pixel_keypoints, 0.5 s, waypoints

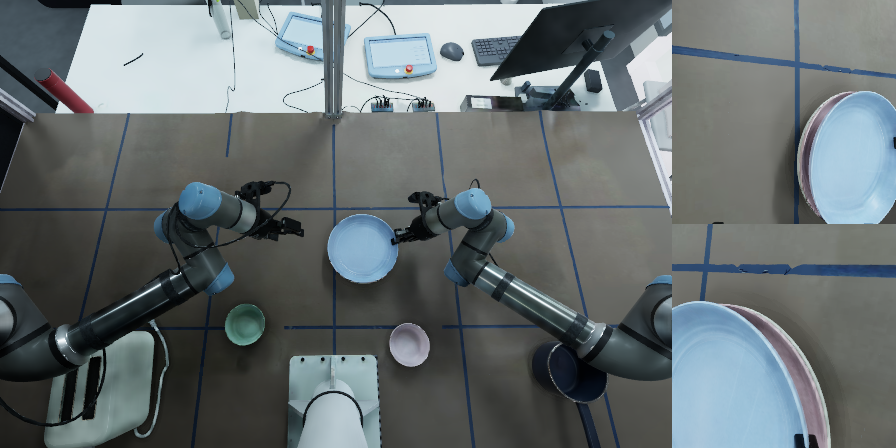R 190 55 1044, -50 35 79, 85 3 53, 4. L -130 33 924, 52 27 81, 86 -16 -49, 88. Camera 1068, 0 -31 -95

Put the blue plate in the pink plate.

R592502479558522474571522488 L425500500471513498439521502
